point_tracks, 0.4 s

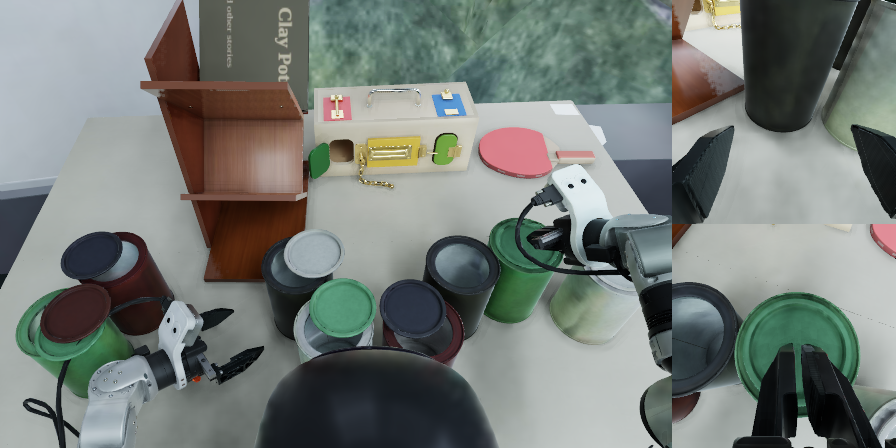R 277 20 644, -29 -2 96, 91 -33 27, 6. L -135 154 666, 77 -29 56, 62 50 -60, 81. Camera 674, -3 -65 -76
0: (608.7, 243.2, 0.529)
1: (527.7, 241.5, 0.641)
2: (542.5, 235.2, 0.648)
10: (159.9, 370.1, 0.598)
11: (260.8, 354.5, 0.635)
12: (225.5, 309.6, 0.696)

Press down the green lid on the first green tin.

0: (601.7, 246.3, 0.541)
1: (523.8, 244.1, 0.653)
2: (538.1, 238.0, 0.660)
10: (159.8, 370.0, 0.598)
11: (260.7, 354.5, 0.635)
12: (225.4, 309.5, 0.696)
